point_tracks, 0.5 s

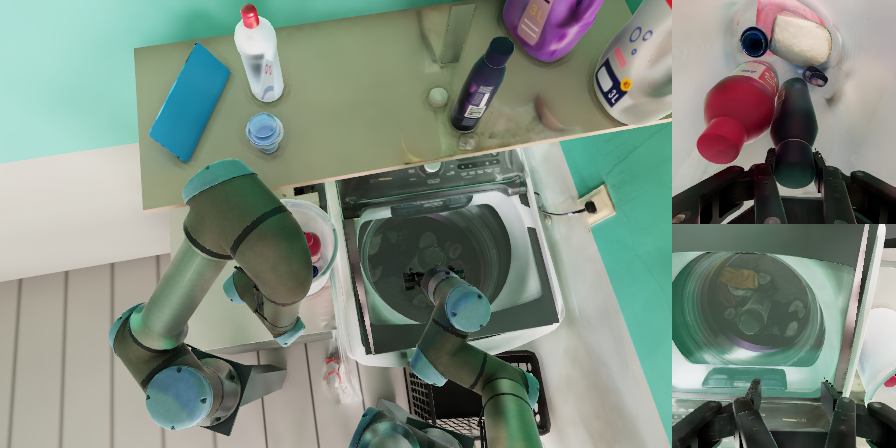R 219 116 1069, -6 -12 99, -99 17 -4, 61. L -160 35 1313, -6 -12 99, -99 16 -4, 38. Camera 757, -1 -30 -95
0: (438.4, 282.9, 0.951)
1: (440.1, 267.7, 1.071)
2: (408.1, 273.3, 1.068)
10: (280.9, 241.9, 1.194)
11: (274.1, 237.0, 1.312)
12: (292.8, 234.0, 1.314)

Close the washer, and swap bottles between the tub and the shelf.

0: (438.3, 283.0, 0.951)
1: (440.1, 267.7, 1.071)
2: (408.0, 273.3, 1.068)
10: (280.6, 242.1, 1.187)
11: (269.8, 237.7, 1.304)
12: (296.4, 233.5, 1.307)
